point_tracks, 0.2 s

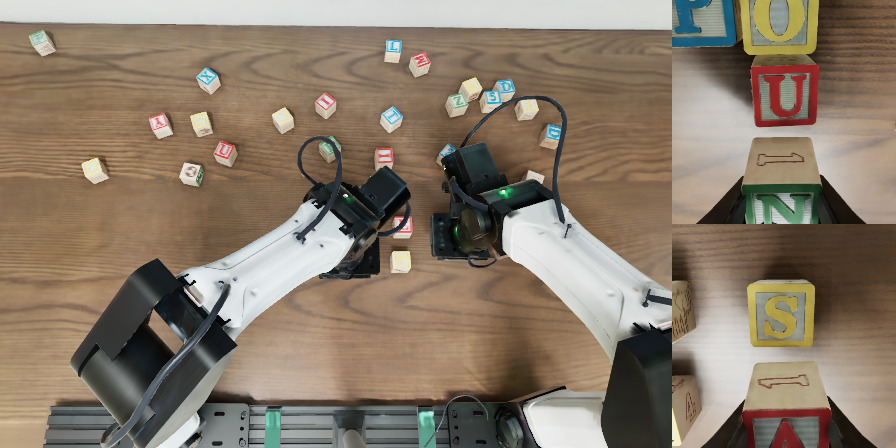R 189 34 766, -4 21 98, 100 1 4, 30. L 16 66 750, 5 31 95, 100 -2 -4, 29. Camera 787, 2 -32 -95
0: (474.8, 230.0, 0.649)
1: (435.7, 244.2, 0.765)
2: (465.6, 244.6, 0.767)
10: (343.4, 245.7, 0.636)
11: (361.0, 264.9, 0.749)
12: (330.5, 265.2, 0.751)

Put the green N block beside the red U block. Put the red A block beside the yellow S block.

0: (468.6, 228.5, 0.671)
1: (436.7, 244.8, 0.787)
2: (456.8, 245.0, 0.788)
10: (346.6, 245.9, 0.656)
11: (357.8, 266.0, 0.769)
12: (337.5, 266.2, 0.770)
